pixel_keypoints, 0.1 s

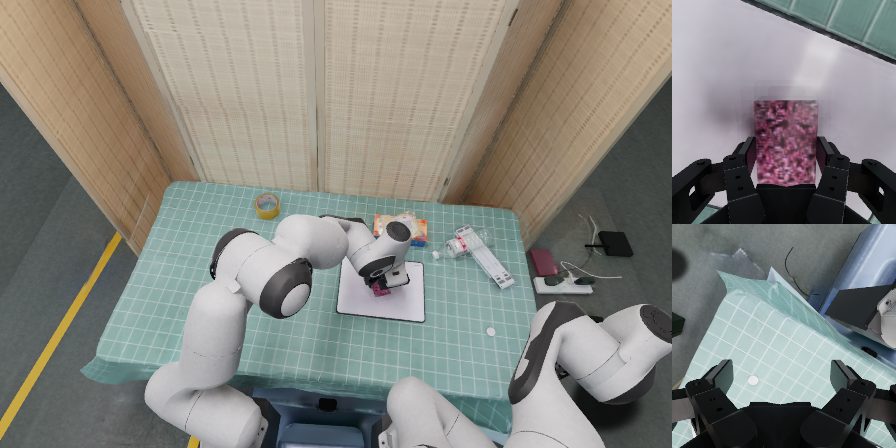R 516 346 873, -4 56 83, -91 32 -26, 85. L 150 200 1267, -6 55 83, -97 18 -19, 53. Camera 1208, 2 -55 -84

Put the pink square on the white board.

R747698500 L548566506538590509547588502
